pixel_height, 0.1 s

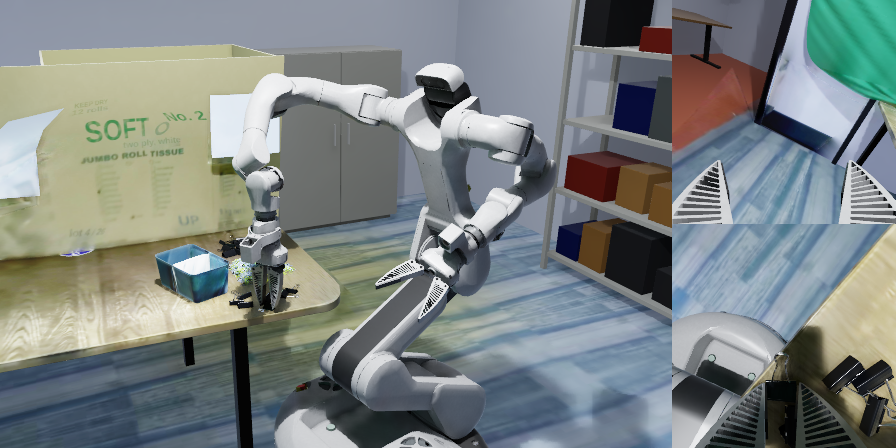R -184 790 1553, 0 100 -1, -89 0 45, 29. L 144 660 1297, -73 38 -57, -68 -30 67, 119. Base. Camera 816, 0 34 94, 100 0 0

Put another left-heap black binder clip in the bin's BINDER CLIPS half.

R269296043500500500484 L400301156
